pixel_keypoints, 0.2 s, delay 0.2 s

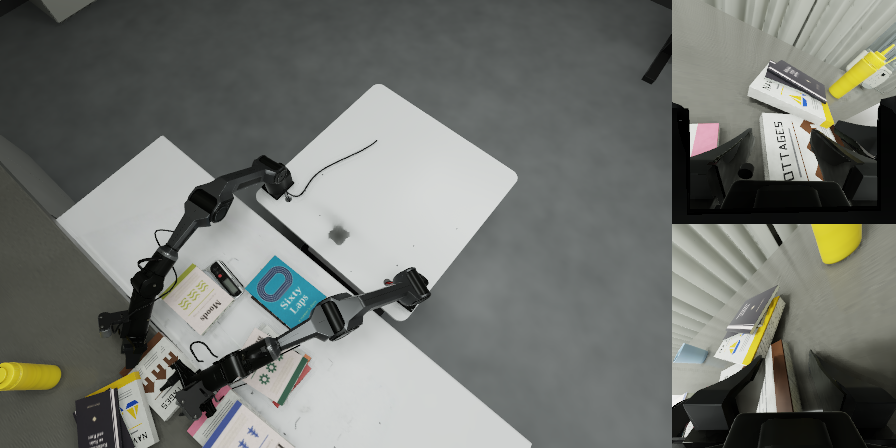R -557 357 994, -31 93 18, -54 -33 78, 55. L -404 438 927, -80 50 33, -55 -83 -8, 71. Camera 1181, 0 -39 -92

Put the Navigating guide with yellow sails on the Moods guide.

R301648472289726457283699462 L373724508332728514354775508
